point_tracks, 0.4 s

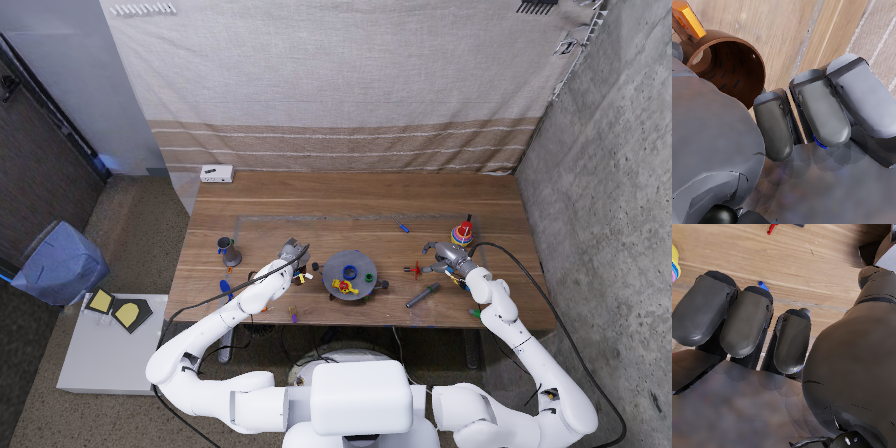R 309 131 1326, -43 42 80, -27 79 -56, 57, tips -56 -131 234, -55 -198 235, -22 -142 136, 2 -144 130, 17 -149 127. L -150 150 1315, -47 37 80, 23 -83 52, 69, tips -81 131 216, -82 214 216, -40 150 120, -16 154 117, 1 158 112. Camera 1402, -2 -54 -84
0: (448.9, 249.3, 1.230)
1: (427.3, 252.7, 1.347)
2: (424.1, 271.5, 1.304)
3: (-0.056, -0.131, 0.234)
4: (-0.055, -0.198, 0.235)
5: (-0.022, -0.142, 0.136)
6: (0.002, -0.144, 0.130)
7: (0.017, -0.149, 0.127)
10: (306.5, 257.4, 1.218)
11: (295.8, 256.5, 1.338)
12: (288.3, 279.5, 1.292)
13: (-0.081, 0.131, 0.216)
14: (-0.082, 0.214, 0.216)
15: (-0.040, 0.150, 0.120)
16: (-0.016, 0.154, 0.117)
17: (0.001, 0.158, 0.112)

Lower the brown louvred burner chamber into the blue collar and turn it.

0: (449.0, 249.3, 1.230)
1: (427.4, 252.4, 1.348)
2: (424.1, 271.8, 1.304)
4: (-0.055, -0.197, 0.235)
10: (321.1, 257.1, 1.212)
11: (309.1, 259.8, 1.324)
12: (303.6, 271.0, 1.301)
